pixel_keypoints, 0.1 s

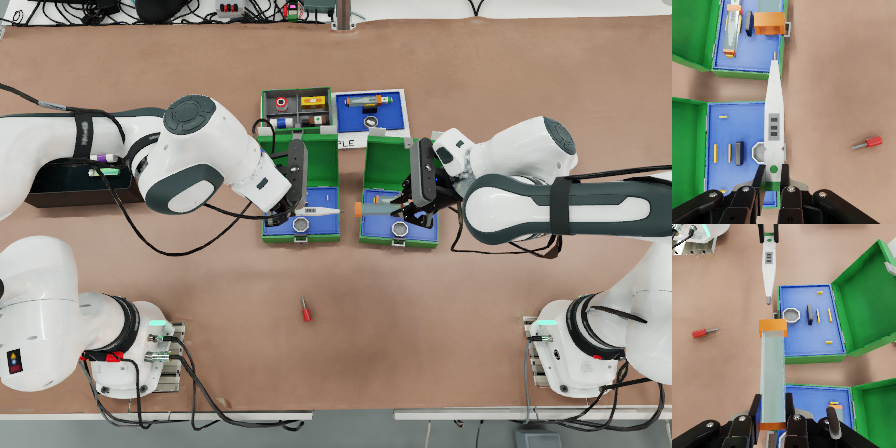R 131 -34 855, -57 27 78, 2 -94 34, 23. L -100 -31 849, 28 33 90, -1 94 -34, 16. Camera 1034, -1 -35 -94

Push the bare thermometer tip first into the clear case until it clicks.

R603448500561483504560470496 L435444506458485508459473502
